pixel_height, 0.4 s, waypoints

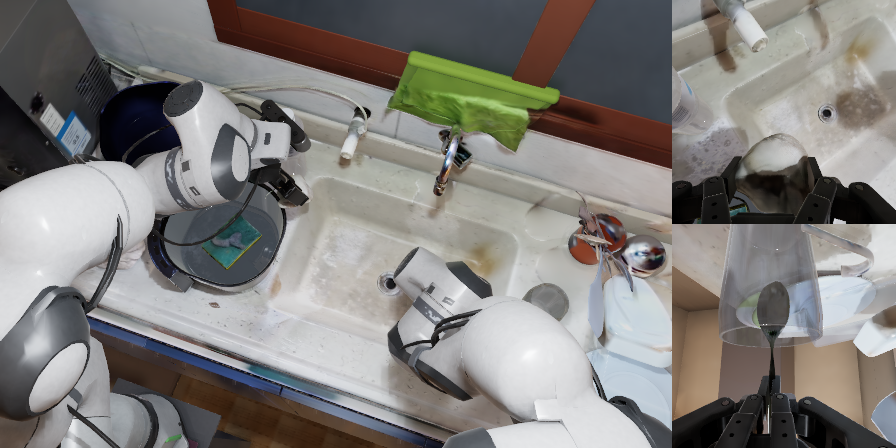R 387 1028 115, 78 38 -50, 54 0 84, 6. L -83 1009 478, 40 92 1, 58 -24 -78, 63. Camera 1193, 0 93 37, 100 0 0

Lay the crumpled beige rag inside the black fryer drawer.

R546382130499500500494 L254200190491486523460
